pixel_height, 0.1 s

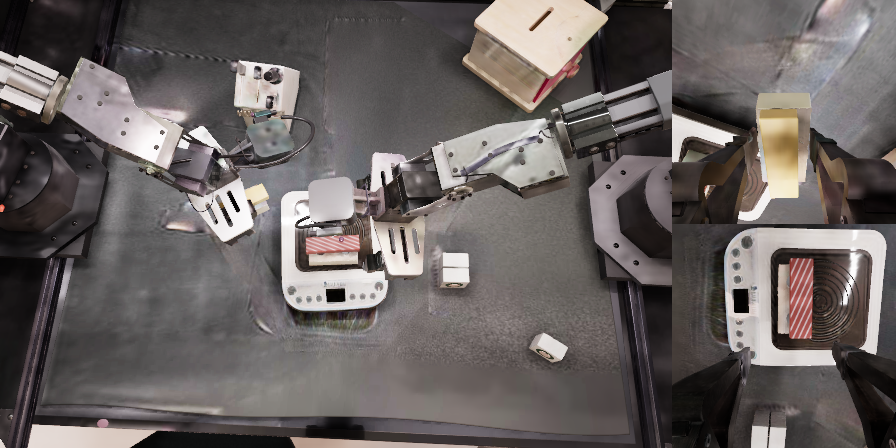R 36 687 220, -37 93 -3, -10 -1 99, 63. L -139 707 277, 16 98 9, -44 -1 90, 36. Camera 800, 0 94 33, 100 0 0

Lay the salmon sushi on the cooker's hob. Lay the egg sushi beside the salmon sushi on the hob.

R392252117500488498501 L262201100500511501486
